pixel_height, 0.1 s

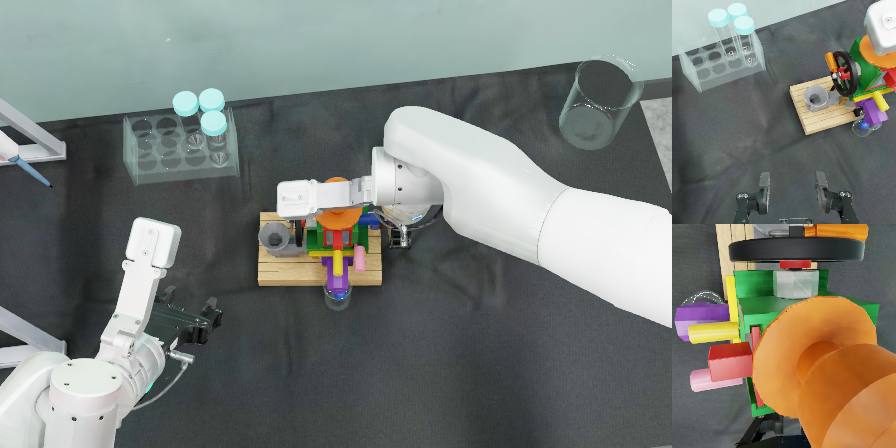R 78 979 483, -1 96 27, -2 -27 96, 13. L -172 910 344, 19 71 68, 96 0 -28, 43. Camera 1083, 0 90 44, 100 0 0

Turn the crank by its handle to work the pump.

R396222104500500500487 L188304172500500500499
